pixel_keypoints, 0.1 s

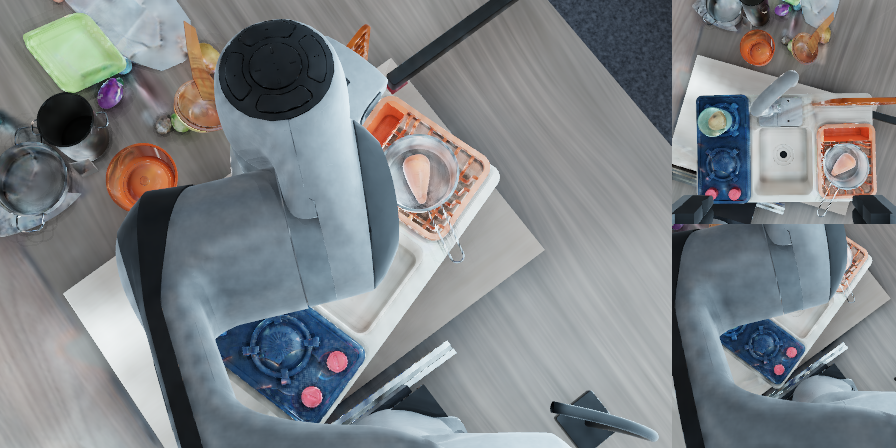R -34 -41 785, 1 18 98, 60 -78 14, 77. Camera 1122, 0 -18 -98

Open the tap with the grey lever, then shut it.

done
